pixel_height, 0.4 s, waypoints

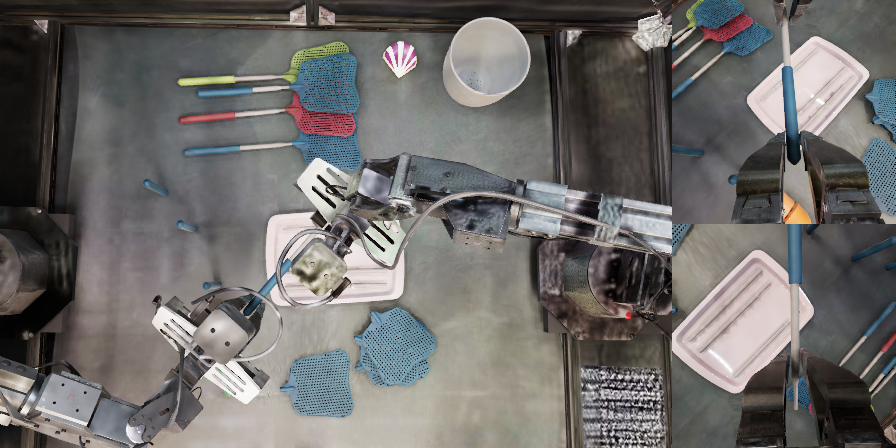R 11 693 66, -34 94 -9, -74 -21 64, 7. L -83 696 -41, 48 70 53, 75 -1 -66, 11. Camera 854, 4 99 10, 100 -4 0

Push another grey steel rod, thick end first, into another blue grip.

R317241163522499526493 L254306156500500501489
